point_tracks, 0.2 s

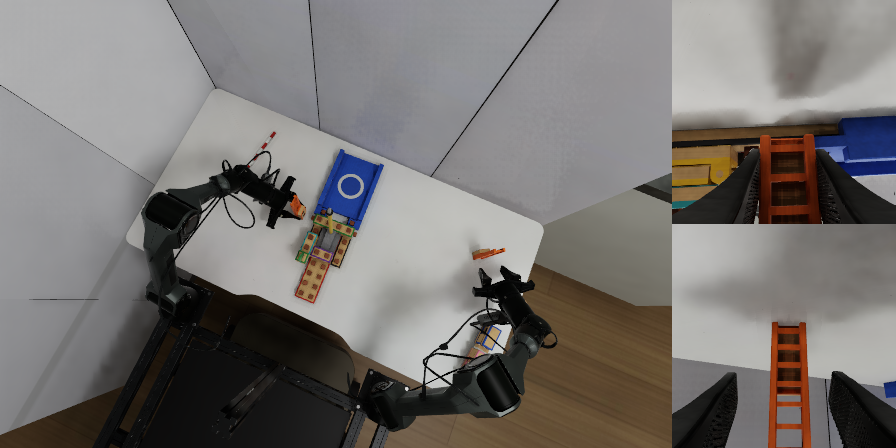R 452 140 1075, -7 -53 85, -99 11 -1, 55. L -116 -37 1139, 66 38 65, 38 -91 16, 31. Camera 1151, 0 -22 -97
0: (511.8, 301.4, 0.973)
1: (505.0, 270.8, 1.076)
2: (479.3, 273.8, 1.075)
10: (268.0, 194.9, 1.061)
11: (301.6, 204.4, 1.143)
12: (295.1, 219.5, 1.135)

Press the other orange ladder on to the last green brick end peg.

0: (505.1, 292.0, 0.999)
1: (499.0, 263.2, 1.102)
2: (473.8, 265.9, 1.100)
10: (268.0, 195.3, 1.062)
11: (299.6, 209.7, 1.140)
12: (297.0, 215.6, 1.137)
